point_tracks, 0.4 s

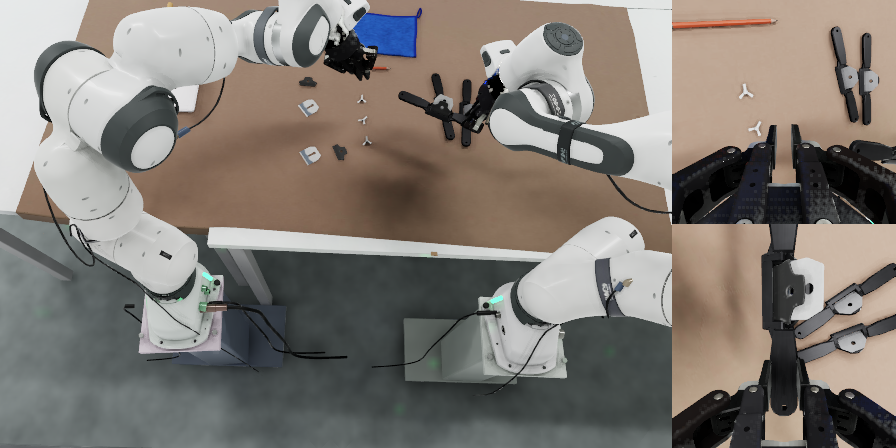R 306 -240 1139, -20 19 96, 44 -86 26, 24. L 65 -357 1179, 42 27 86, 89 3 -45, 16. Camera 1114, 1 -37 -93
0: (495.0, 97.3, 1.024)
1: (465.1, 127.6, 1.133)
2: (472.2, 112.3, 1.145)
10: (342.3, 44.8, 1.075)
11: (370.0, 73.4, 1.171)
12: (356.2, 75.0, 1.187)

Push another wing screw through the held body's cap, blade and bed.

0: (495.0, 97.3, 1.024)
1: (467.0, 123.4, 1.137)
2: (470.3, 116.4, 1.142)
10: (328.6, 43.5, 1.150)
11: (360.0, 74.9, 1.231)
12: (347.5, 78.8, 1.249)
